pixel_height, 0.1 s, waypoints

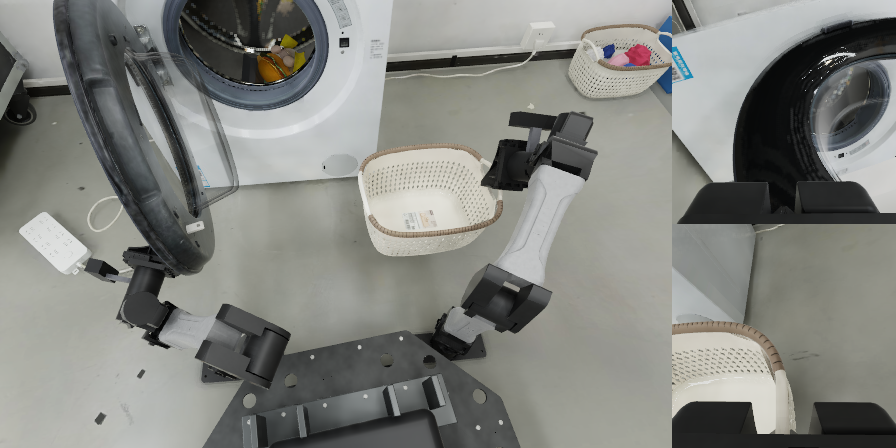R 326 664 496, -26 71 66, 96 26 10, 8. L -330 674 375, 16 -13 98, 23 -96 -16, 0. Camera 950, -2 86 51, 100 2 0

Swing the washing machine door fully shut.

R487184285500500500492 L230218275506545501500
